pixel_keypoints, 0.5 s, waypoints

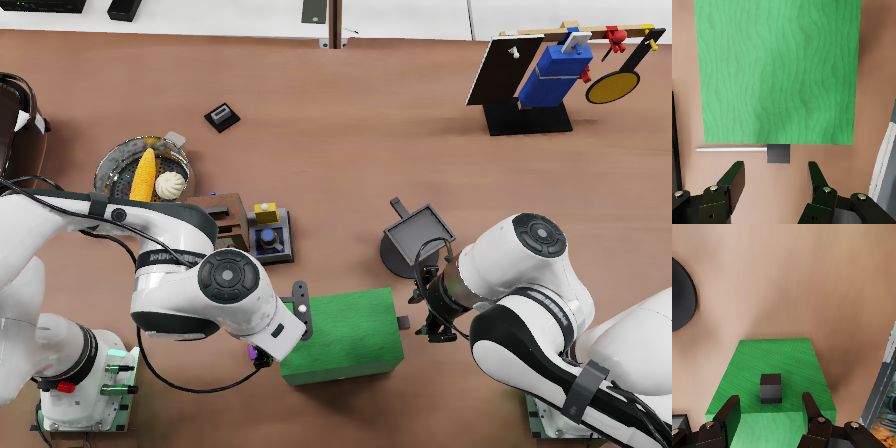R 158 176 886, -27 45 85, 15 89 -42, 56. L -131 211 871, 0 42 91, 14 90 -41, 56. Camera 1105, 1 -42 -91

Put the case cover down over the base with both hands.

R609609505576610504583664507 L421646500432700499429636501
